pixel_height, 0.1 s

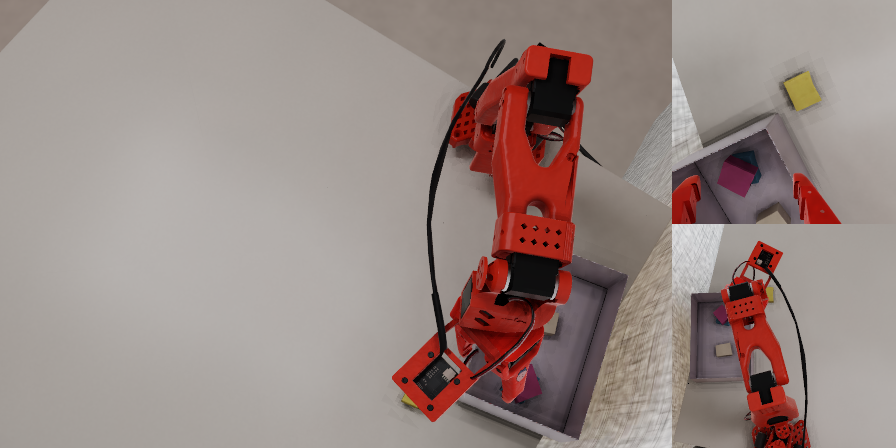R 127 676 91, -9 97 -21, -62 11 78, 45. Camera 766, 0 95 31, 100 0 0

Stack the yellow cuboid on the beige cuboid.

R458368089505535493501
